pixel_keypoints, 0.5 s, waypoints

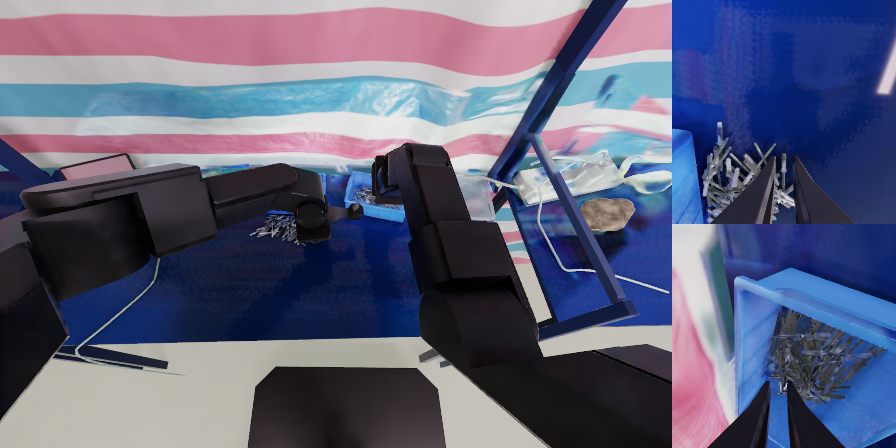R 104 -86 710, -12 7 99, 0 100 -7, 13. L -48 30 685, 2 50 87, 13 86 -50, 13. Base. Camera 623, -1 -50 -87

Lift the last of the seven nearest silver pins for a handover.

R561429502546434502547458501 L475479507480527511480516501 B500500500
